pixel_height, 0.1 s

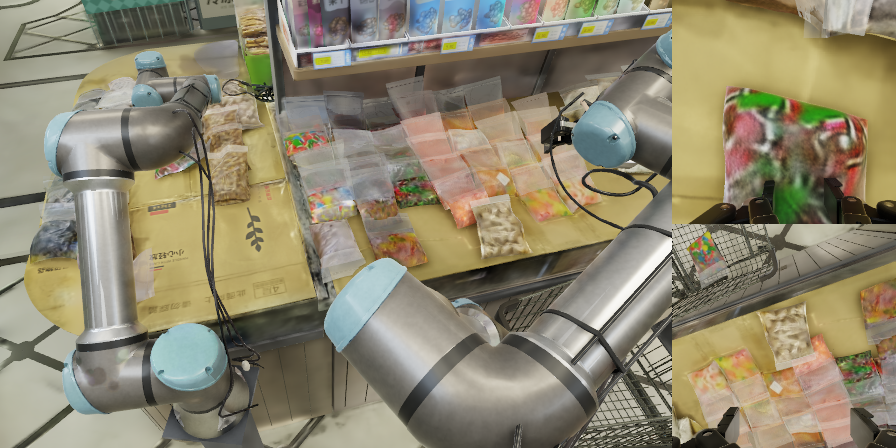R 445 505 654, 4 87 49, -99 -1 10, 88. L -499 876 1112, 0 100 -1, -35 1 94, 42. Camera 924, 0 74 68, 100 -1 0

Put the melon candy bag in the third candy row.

L173135116501500500461
